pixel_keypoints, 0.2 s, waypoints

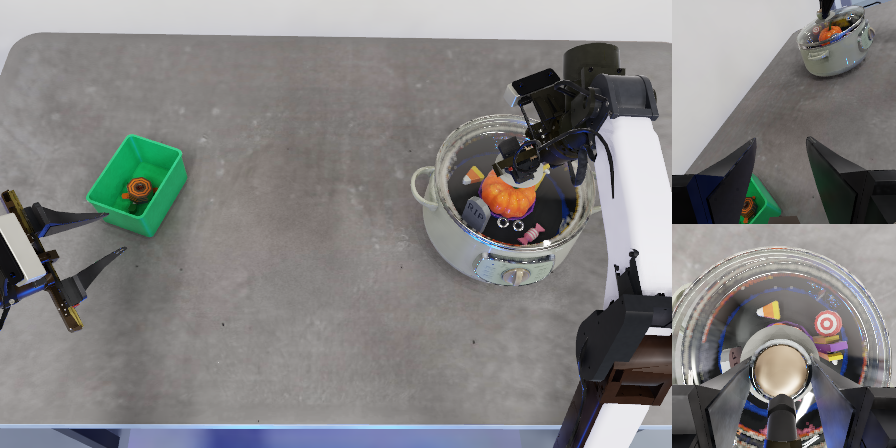R 266 -88 865, -16 16 97, 91 -36 21, 45. L -266 13 705, 70 -36 62, 45 89 2, 42. Camera 904, 1 -48 -88

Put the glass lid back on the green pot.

R731370502681410508692402497 L166581500286555500260478500
